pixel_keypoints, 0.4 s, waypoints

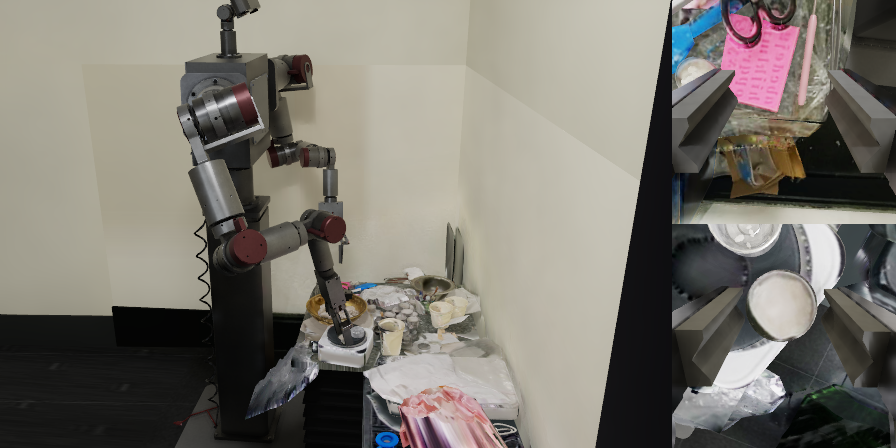R 22 301 1722, 23 88 42, 38 31 -87, 45. L -16 124 2165, 1 99 14, -100 1 -1, 51. Camera 955, 0 -94 -34

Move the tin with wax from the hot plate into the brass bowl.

R498612500505661496512673504 L495502500484555500507555500
